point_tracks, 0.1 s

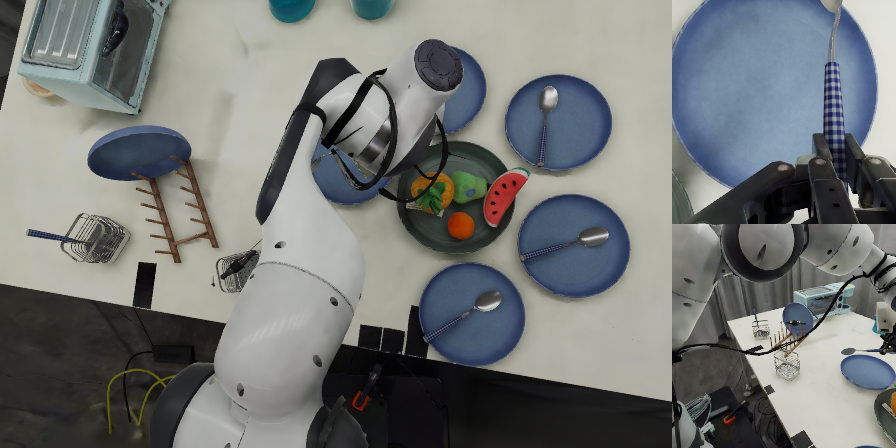R 50 -187 826, -22 2 98, -57 -81 -11, 15. Camera 926, -15 -12 -98
0: (379.7, 115.8, 0.709)
1: (365.3, 139.5, 0.828)
2: (355.7, 125.3, 0.824)

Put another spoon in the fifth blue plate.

0: (397.1, 111.8, 0.734)
1: (375.5, 131.9, 0.851)
2: (370.1, 123.7, 0.848)
